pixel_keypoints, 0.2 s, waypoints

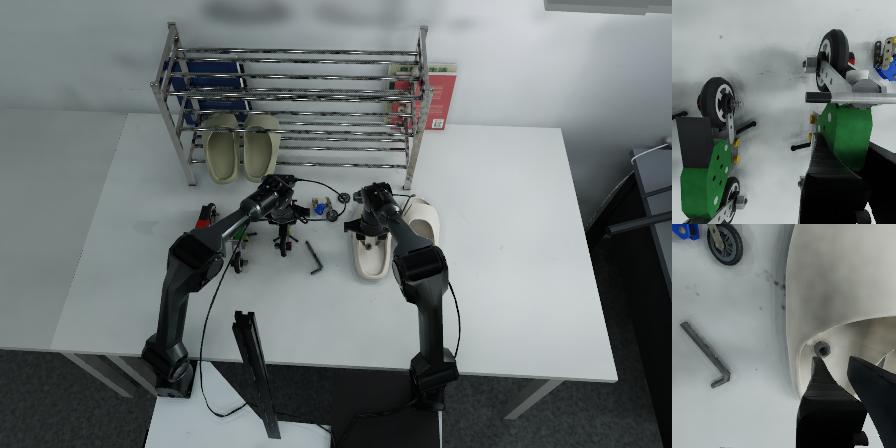R 92 43 1470, 1 51 86, 100 0 -1, 27. L -138 -9 1490, 0 31 95, 100 2 -1, 23. Camera 1351, -1 -51 -86

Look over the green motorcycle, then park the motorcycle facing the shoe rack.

R536490500526524500541524500 L446471509454491509446492509
